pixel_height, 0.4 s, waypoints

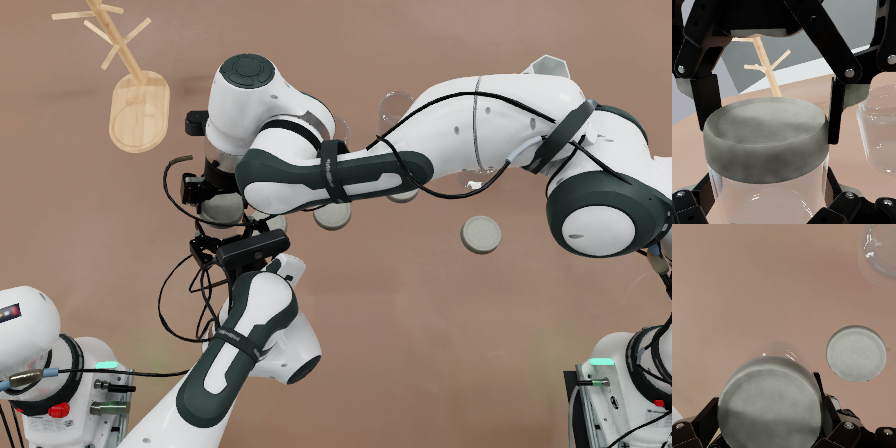R -225 880 370, -28 95 -15, 92 31 23, 83. L -241 924 368, -50 23 84, 85 33 42, 84. Camera 1042, -1 93 36, 100 1 0

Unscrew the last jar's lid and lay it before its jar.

R222207162530400516460 L218217118500500500460
